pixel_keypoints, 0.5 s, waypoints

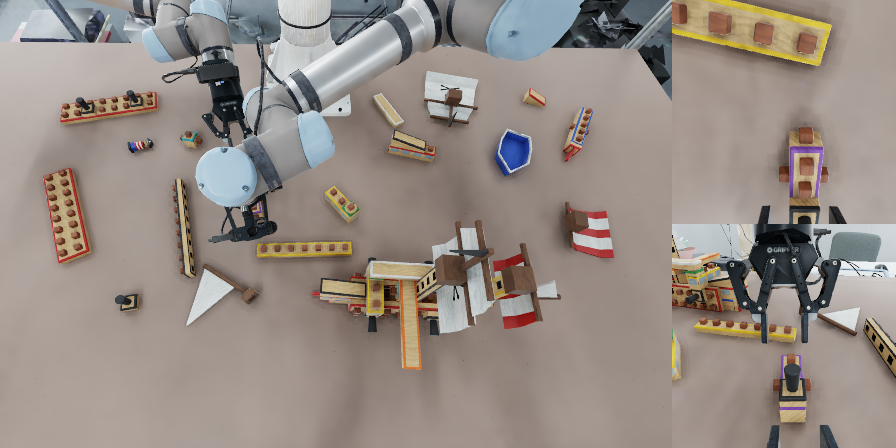R -239 -190 761, 19 97 17, -97 21 -15, 34. L -192 -73 704, -15 -3 99, -96 22 -14, 48. Camera 704, 5 -42 -91

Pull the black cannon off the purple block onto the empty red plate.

R395314499418385499394391498 L409446500403456501430448500
